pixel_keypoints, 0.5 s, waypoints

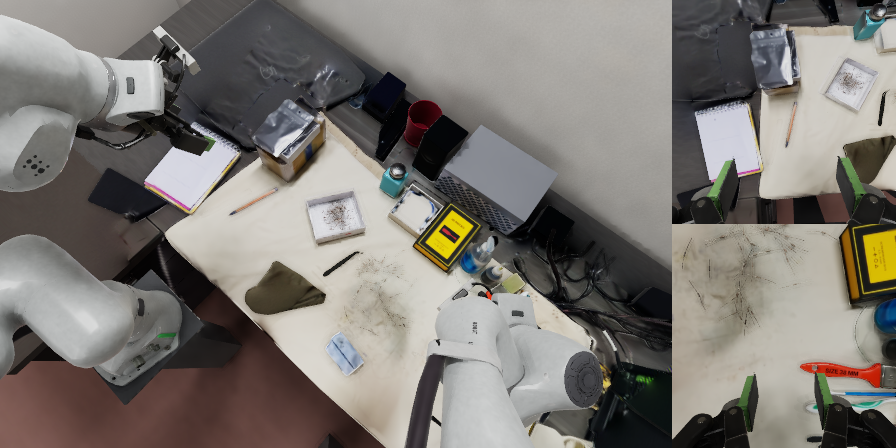R 250 212 836, -19 5 98, 76 -63 17, 54. L -247 -167 697, 30 -1 95, 72 66 -22, 87. Camera 987, 0 -33 -94

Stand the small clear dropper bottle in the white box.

R687644540636642532662606534 L308330500
